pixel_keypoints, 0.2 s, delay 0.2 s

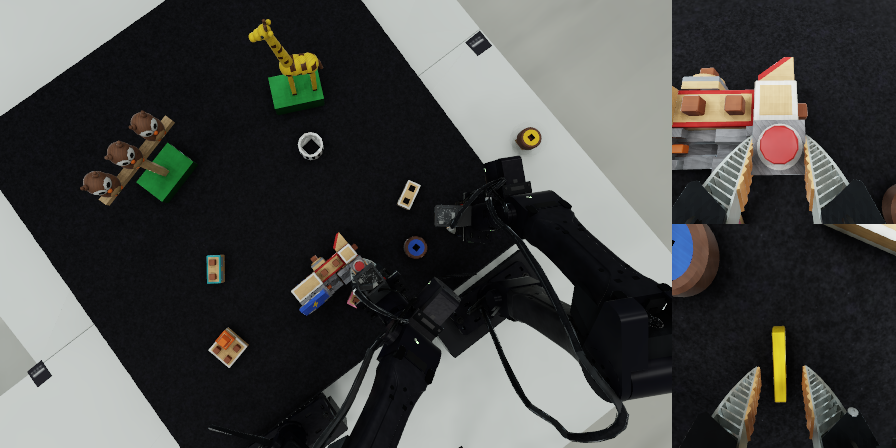R 272 -6 809, -27 8 96, 5 -99 10, 29. L 55 96 733, -43 -52 74, 78 -63 0, 31. Camera 833, 0 -6 -100

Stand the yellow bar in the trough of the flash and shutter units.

R653488500617503502617490498 L557627503530561503520575502
